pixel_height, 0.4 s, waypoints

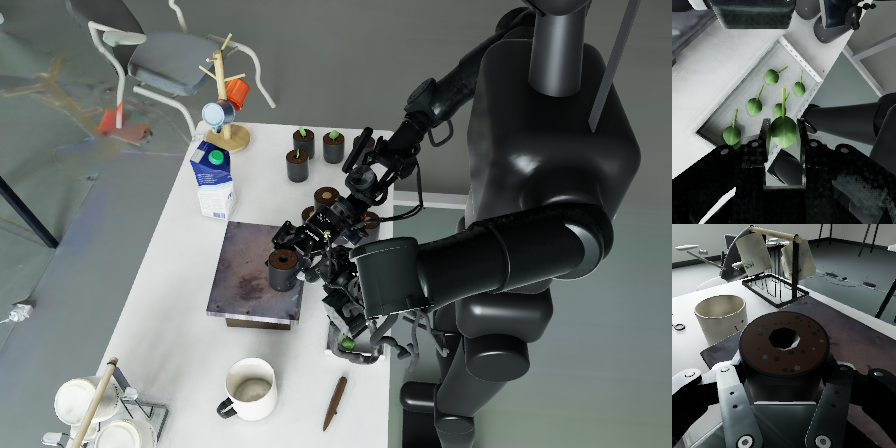R -115 925 714, -67 32 -67, -71 0 71, 63. L 49 918 650, 7 79 61, 77 -43 47, 27. Camera 1057, 0 73 68, 100 0 0

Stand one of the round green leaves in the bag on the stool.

R280273132500500500489 L347280180512425456498
